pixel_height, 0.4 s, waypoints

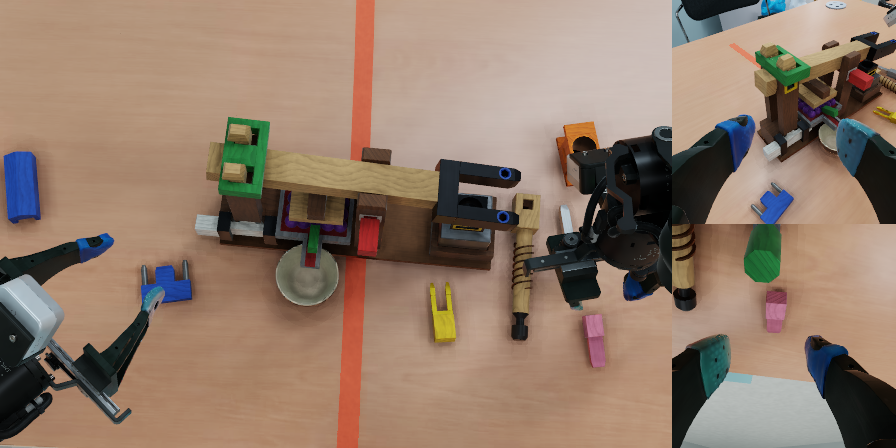R 243 844 189, 3 97 -26, 98 2 17, 43. L -163 718 177, 67 21 71, 71 6 -70, 51. Camera 914, 0 96 29, 100 0 0

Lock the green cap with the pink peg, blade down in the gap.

R595325013496509498501 L126273195500500500499
